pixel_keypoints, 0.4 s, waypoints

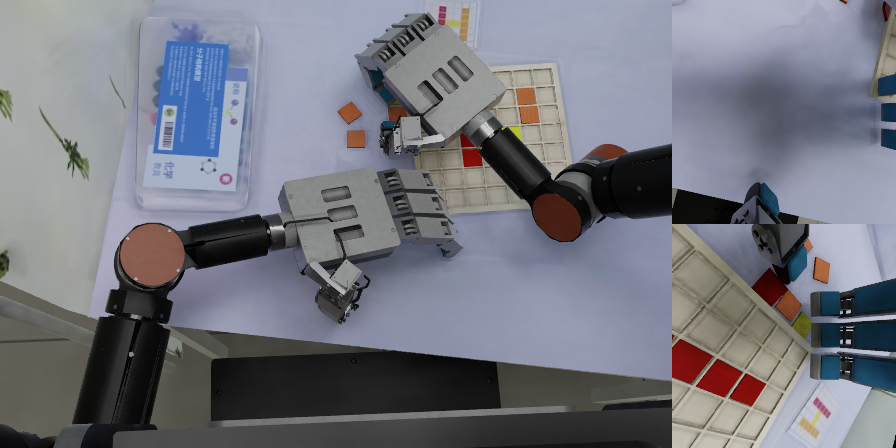R 73 -160 969, -7 15 99, 10 98 -15, 18, tips -102 -69 134, -90 -98 127, -66 -115 124, -40 -130 120. L 34 68 891, -14 40 91, 66 -64 39, 141, tips -105 37 147, -155 202 129, -125 219 128, -93 232 128. Camera 907, 0 -28 -96

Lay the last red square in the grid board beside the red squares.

R577277489560301491564345490t500500500i500501499m500501499r500501499 L544527500565516501483646499t500500500m500500500r500501500
